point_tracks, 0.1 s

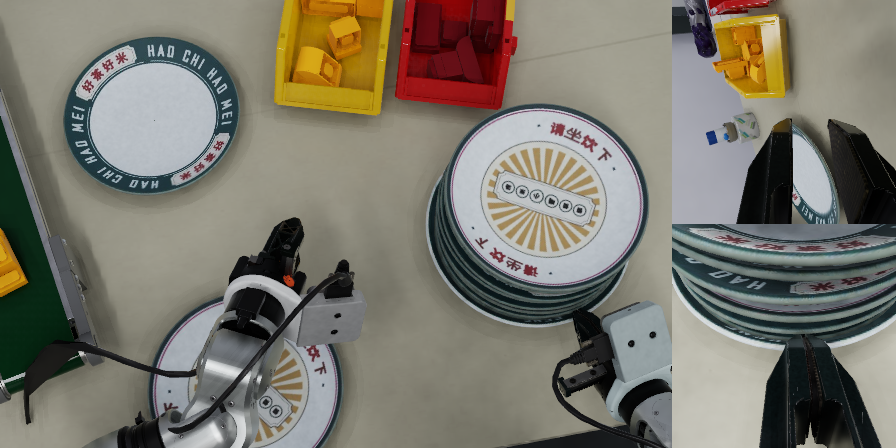R 235 91 890, -33 -59 74, 93 -35 13, 0. L -41 11 866, 24 -60 76, -14 76 64, 20. Camera 914, 0 -36 -93
0: (654.0, 413.0, 0.802)
1: (572.3, 323.5, 0.889)
2: (591.0, 315.9, 0.891)
10: (251.3, 323.6, 0.774)
11: (289.4, 252.1, 0.879)
12: (294.2, 219.8, 0.853)

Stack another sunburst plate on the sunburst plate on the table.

0: (652.9, 413.6, 0.803)
1: (570.6, 325.3, 0.891)
2: (589.3, 317.8, 0.894)
10: (305.5, 338.6, 0.747)
11: (360.2, 272.1, 0.849)
12: (372.0, 241.5, 0.823)
